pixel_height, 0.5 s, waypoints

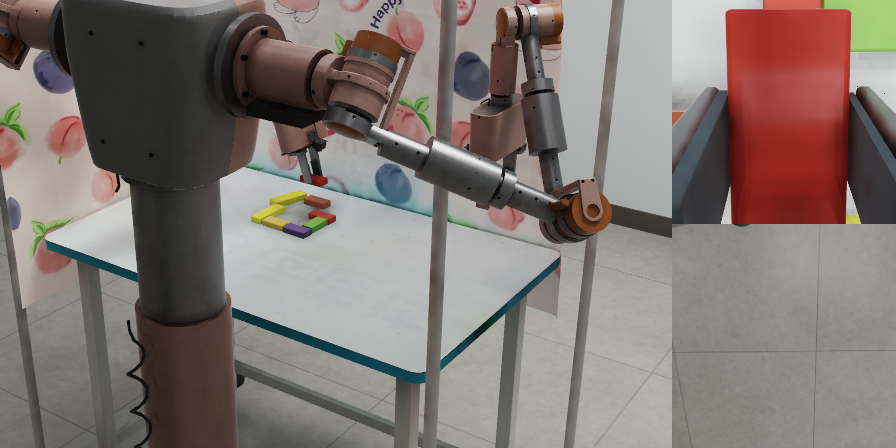R 270 690 1643, 0 100 -1, 58 1 81, 78. L -54 910 2273, 23 96 -17, -60 0 -80, 29. Camera 1015, 0 41 91, 100 0 0

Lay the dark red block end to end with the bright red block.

R495193325 L305184074500499500493
